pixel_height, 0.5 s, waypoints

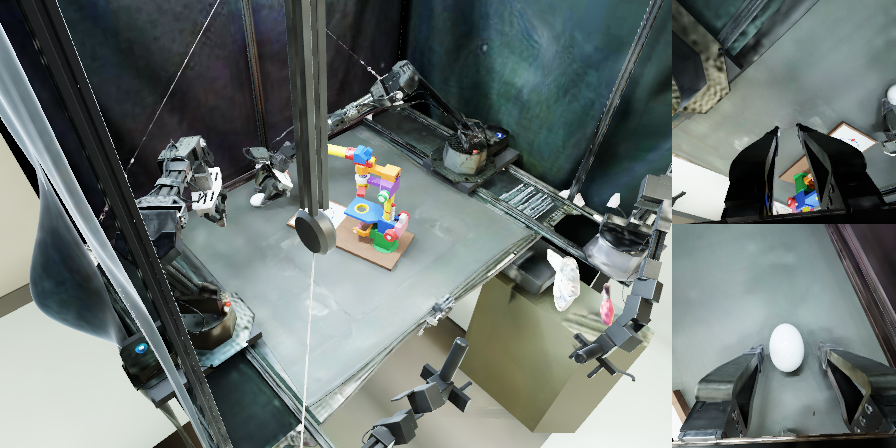R -236 990 1110, -64 71 -30, -42 0 91, 55. L -280 836 850, 10 99 -3, -6 4 100, 17. Camera 1017, 0 71 71, 100 0 0

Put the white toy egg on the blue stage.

R260199022500499500499 L223220182500500500501
